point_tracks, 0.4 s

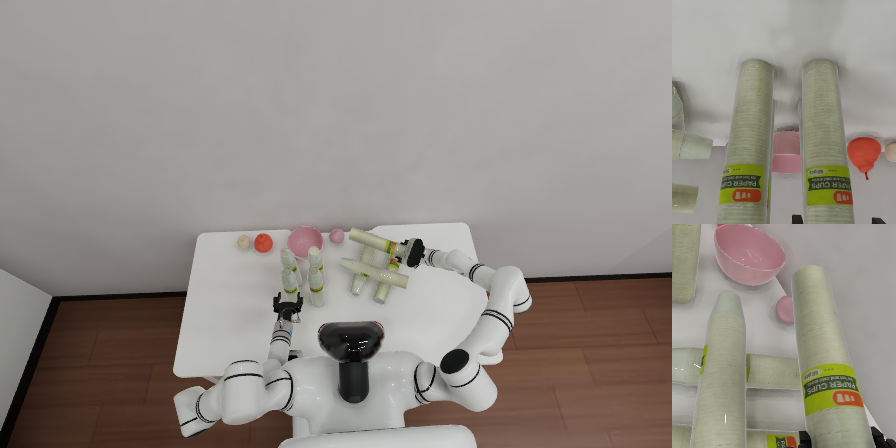R 248 103 1397, -40 -5 92, 35 -93 10, 50. L -160 248 1253, 1 -50 87, -100 0 1, 59. Camera 1406, -2 -52 -85
0: (420.7, 255.1, 1.287)
1: (398.5, 259.7, 1.394)
2: (404.5, 242.5, 1.401)
10: (284.5, 322.6, 1.149)
11: (277.5, 296.8, 1.253)
12: (300.7, 296.9, 1.253)

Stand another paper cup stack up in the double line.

0: (419.6, 269.3, 1.259)
1: (398.3, 268.6, 1.370)
2: (402.0, 252.3, 1.365)
10: (289.0, 327.9, 1.154)
11: (284.2, 302.5, 1.264)
12: (307.3, 305.0, 1.260)
